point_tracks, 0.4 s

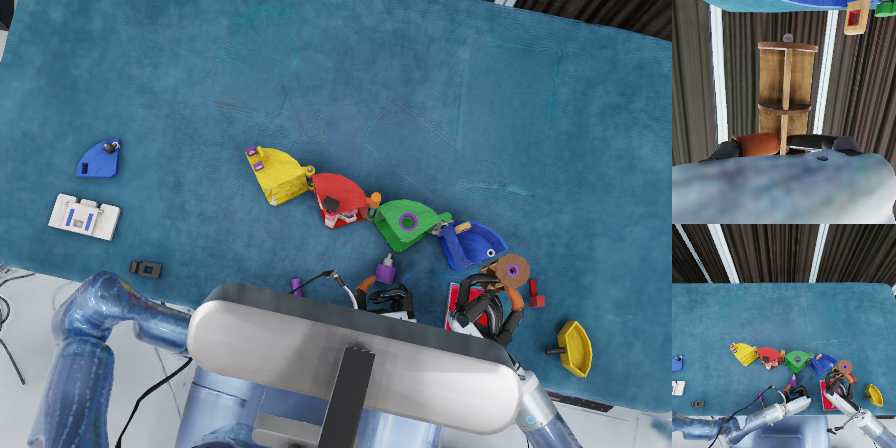R 236 76 850, 49 -86 17, -87 -47 14, 3, tips 5 105 100, -7 112 129, -13 79 74, -29 85 66, -47 88 59. L 88 105 1052, 9 -64 77, 95 30 13, 45, tips -1 97 120, 14 138 136, 23 76 92, 36 81 76, 55 87 71. Camera 1103, 0 -18 -98
0: (465.8, 354.6, 0.829)
1: (512.1, 282.2, 0.848)
2: (496.9, 274.1, 0.851)
3: (0.005, 0.105, 0.100)
4: (-0.007, 0.112, 0.129)
5: (-0.013, 0.079, 0.074)
6: (-0.029, 0.085, 0.066)
7: (-0.047, 0.088, 0.059)
10: (384.4, 338.3, 0.960)
11: (403.8, 289.5, 1.056)
12: (368.9, 279.0, 1.048)
13: (-0.001, 0.097, 0.120)
14: (0.014, 0.138, 0.136)
15: (0.023, 0.076, 0.092)
16: (0.036, 0.081, 0.076)
17: (0.055, 0.087, 0.071)

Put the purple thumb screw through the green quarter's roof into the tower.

0: (465.8, 354.6, 0.830)
1: (511.0, 281.6, 0.848)
2: (498.0, 274.7, 0.851)
4: (-0.007, 0.113, 0.129)
10: (384.1, 335.9, 0.969)
11: (405.4, 288.2, 1.066)
12: (366.9, 276.5, 1.056)
13: (-0.001, 0.097, 0.119)
14: (0.014, 0.137, 0.136)
15: (0.023, 0.076, 0.091)
